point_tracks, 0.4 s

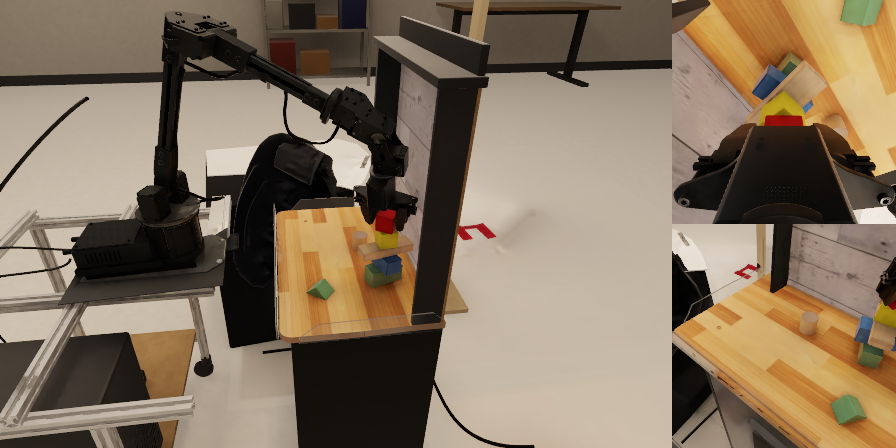R 80 -9 691, 11 71 70, -90 -22 37, 40. Camera 466, 0 -86 -50
0: (383.6, 156.4, 0.608)
1: (404.1, 222.2, 0.680)
2: (368.7, 214.1, 0.702)

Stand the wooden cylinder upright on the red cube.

0: (385.8, 140.6, 0.598)
1: (409.9, 209.9, 0.669)
2: (366.5, 200.4, 0.695)
